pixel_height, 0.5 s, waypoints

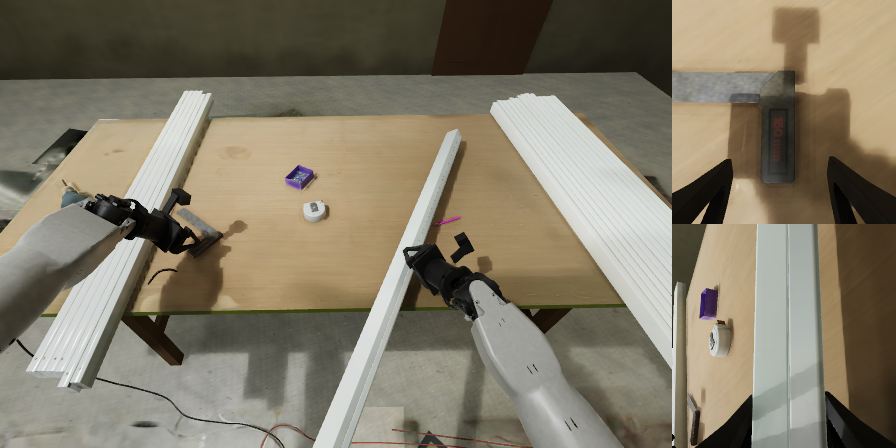R 178 644 470, -35 50 79, 54 80 -26, 40. L -378 648 534, 34 84 42, 79 -1 -62, 58. Base. Camera 714, 0 75 67, 100 1 0

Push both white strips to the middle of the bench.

R402279041502501503460 L188238066500500500499 B500500500
